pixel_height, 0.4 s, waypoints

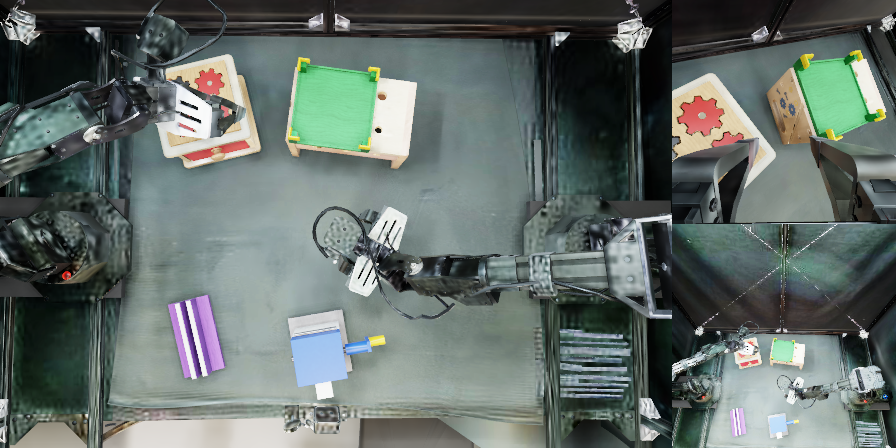R 45 842 23, -43 85 30, -45 8 -89, 64. L -151 682 215, 57 75 33, 81 -42 -41, 46. Camera 884, 2 100 6, 100 -2 0

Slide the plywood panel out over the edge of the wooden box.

L218081195478481520492
